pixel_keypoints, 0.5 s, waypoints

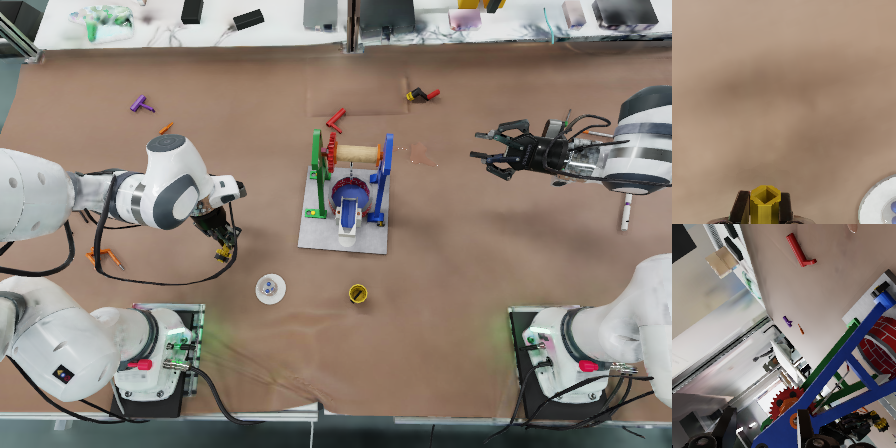R 328 -181 770, -91 -24 33, -3 84 54, 39. L -296 54 903, 7 58 81, 93 25 -26, 18. Camera 930, -3 -33 -94

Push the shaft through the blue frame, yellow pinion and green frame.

R741401471687368447676407469 L374490491392531495386528490
